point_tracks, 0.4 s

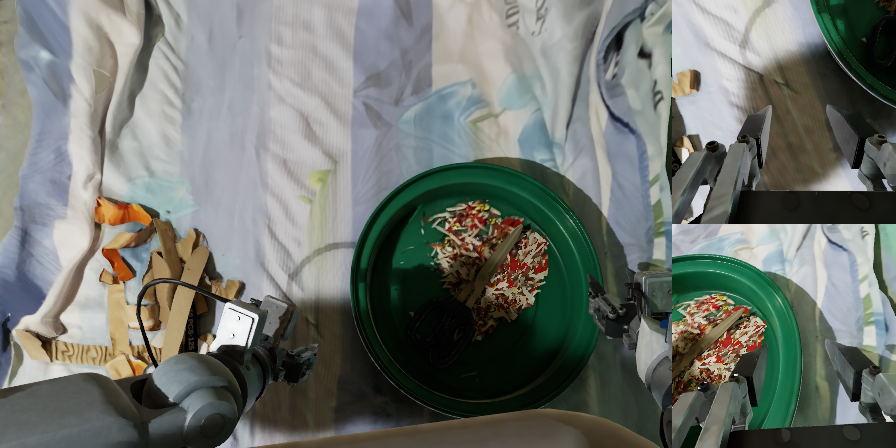R 367 70 1118, -9 -47 88, 99 -12 3, 52. L -51 155 1104, 31 -7 95, 91 33 -27, 48. Camera 1201, 0 -29 -96
0: (647.5, 329.0, 1.012)
1: (584.0, 280.0, 1.116)
2: (636.9, 273.5, 1.119)
10: (261.6, 362.3, 0.990)
11: (320.2, 350.7, 1.095)
12: (274.2, 332.1, 1.113)

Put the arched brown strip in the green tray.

0: (647.3, 328.8, 1.012)
1: (584.0, 279.9, 1.116)
2: (636.8, 273.4, 1.119)
10: (205.5, 364.7, 0.988)
11: (271.6, 349.6, 1.091)
12: (225.1, 335.1, 1.111)
